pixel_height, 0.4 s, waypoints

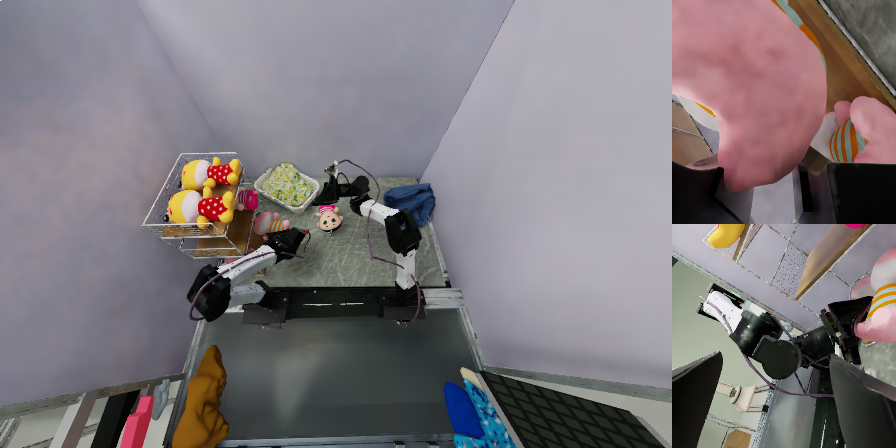R -73 650 501, -97 -15 -21, -23 84 48, 86. L -292 822 425, -46 54 70, 11 82 -56, 26. Camera 971, 1 86 52, 100 -1 0

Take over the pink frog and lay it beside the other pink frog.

R316201322500500500501 L261236121495481499474
